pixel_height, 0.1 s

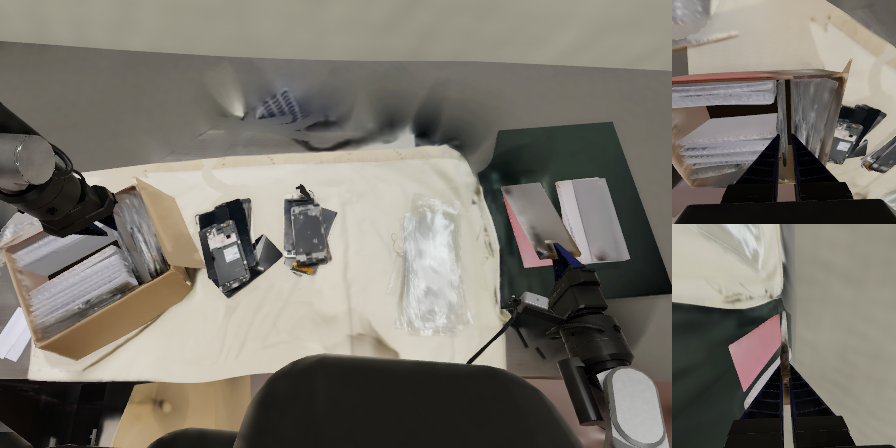R 432 774 222, -8 34 94, -1 -94 34, 9. L -450 764 259, 1 100 2, 85 -2 52, 19. Camera 871, 0 94 33, 100 0 0

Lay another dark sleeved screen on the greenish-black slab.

R556249095500500499491 L107231103500499500499
